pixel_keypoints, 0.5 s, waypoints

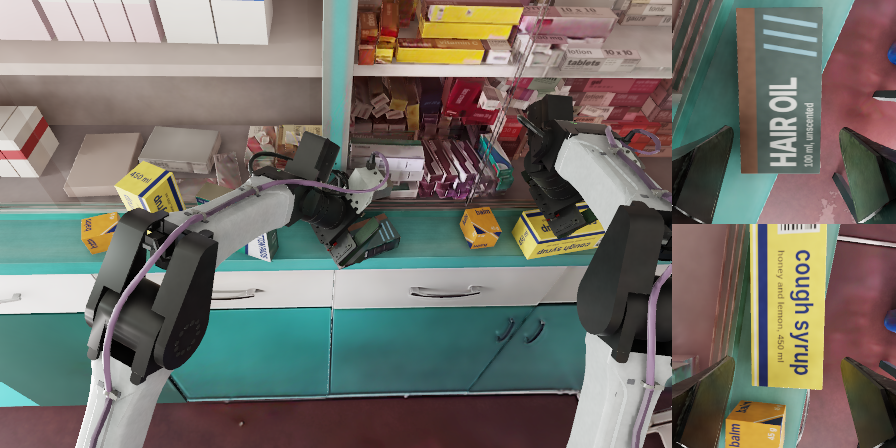R 404 -24 788, 64 28 71, 21 84 -51, 87. L 25 27 808, 61 24 75, 42 71 -57, 87. Camera 1591, 3 -63 -78

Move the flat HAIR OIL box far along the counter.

R698449497706446498733518497 L483498527536550526511489523
